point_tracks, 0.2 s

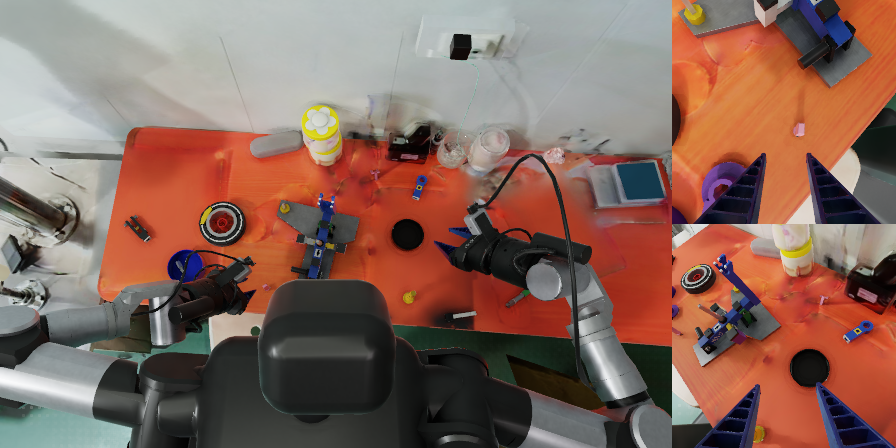R 248 28 1035, -59 -29 76, 74 -57 36, 50. L -223 157 1162, 45 -9 89, 63 74 -25, 37. Camera 1244, 0 -31 -95
0: (489.0, 254.1, 0.944)
1: (434.6, 245.2, 1.022)
2: (454.6, 227.6, 1.047)
10: (217.2, 295.9, 1.055)
11: (255.7, 293.9, 1.155)
12: (242.8, 276.7, 1.169)

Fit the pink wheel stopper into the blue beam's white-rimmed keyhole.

0: (488.9, 254.3, 0.944)
1: (434.4, 245.4, 1.022)
2: (454.6, 227.7, 1.047)
10: (219.6, 295.8, 1.061)
11: (257.2, 295.0, 1.161)
12: (245.1, 277.7, 1.175)
